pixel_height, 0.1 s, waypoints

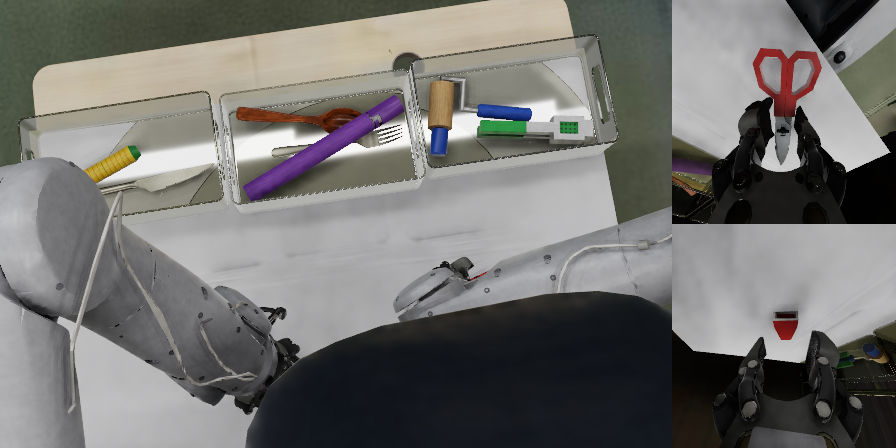R 174 1070 76, 25 95 18, -57 -1 82, 58. L -70 1049 -41, 21 96 -20, -59 -4 -80, 28. Camera 1117, 0 99 16, 100 0 0

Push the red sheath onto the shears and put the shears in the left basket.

R467295028500499500501 L281386068500500499472
